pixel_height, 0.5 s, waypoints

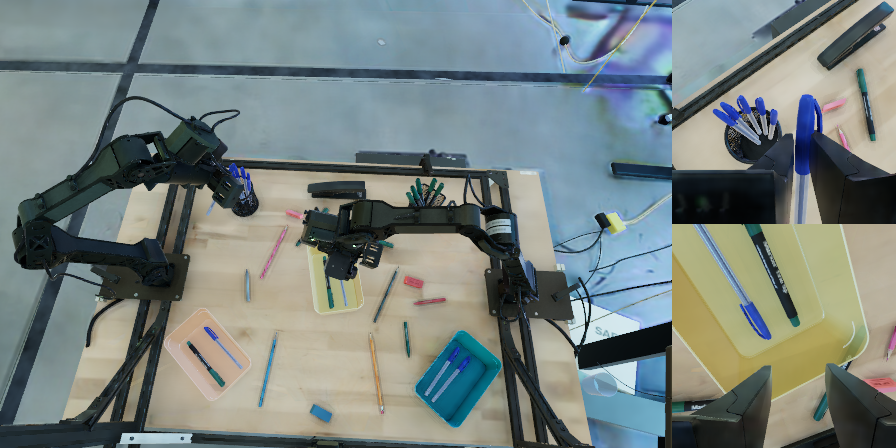R 7 913 358, -23 96 18, -93 -27 26, 27. L -239 762 476, 37 82 45, 75 2 -66, 8. Camera 1039, 1 91 42, 100 -1 0

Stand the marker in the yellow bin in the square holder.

R325277092505454480501 L225173276505500495492
